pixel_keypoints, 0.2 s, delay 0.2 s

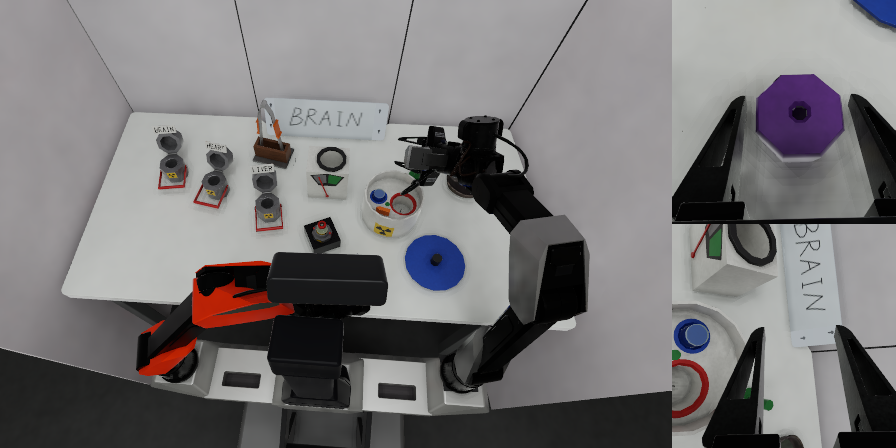R 149 -155 811, -69 -28 67, 12 -96 -27, 42. L 65 127 922, 51 -34 79, 79 55 -27, 65. Camera 899, 2 -47 -88

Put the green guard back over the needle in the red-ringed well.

R625397633579409621588380650 L494624460535601463504567466
